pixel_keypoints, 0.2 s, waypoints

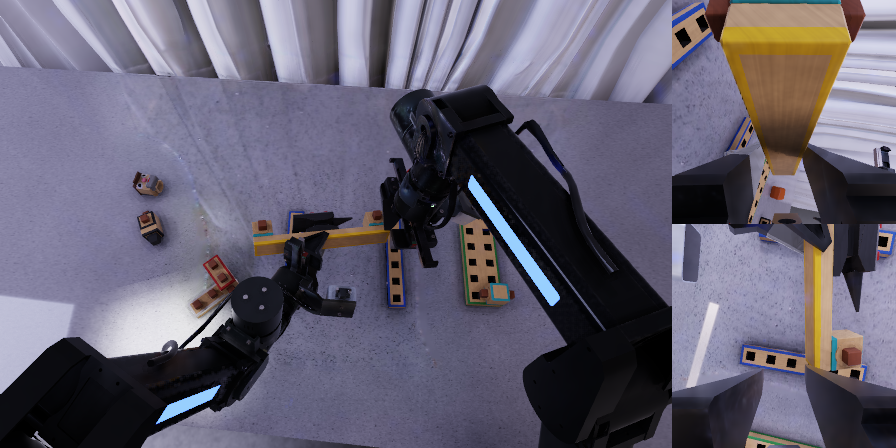R 85 18 589, -20 50 84, -14 -86 48, 31. L -25 31 627, 47 -63 62, 11 -65 -75, 31. Camera 709, -2 -42 -91

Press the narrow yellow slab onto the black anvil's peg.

R571451526549537522543499519 L450619510492524509490543494
